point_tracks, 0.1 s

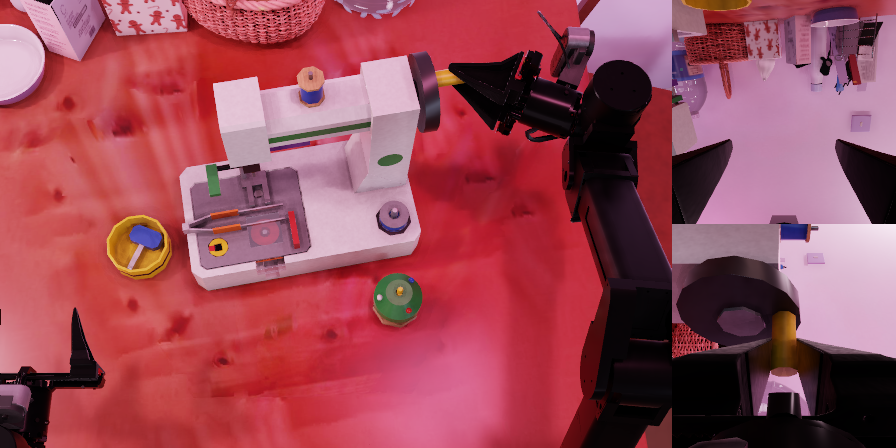R 142 -175 956, -92 -37 14, 0 -37 -93, 18. L -355 111 962, -2 -92 40, -100 -1 -6, 88. Camera 1106, 0 -36 -93
0: (554.1, 110.7, 0.939)
1: (454.3, 83.7, 0.974)
2: (458.9, 66.4, 0.938)
10: (22.8, 420.5, 0.914)
11: (-10.1, 317.9, 0.958)
12: (82.8, 317.9, 0.965)

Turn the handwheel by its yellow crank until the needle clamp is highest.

0: (552.5, 109.6, 0.941)
1: (454.1, 79.7, 0.974)
2: (458.0, 64.6, 0.943)
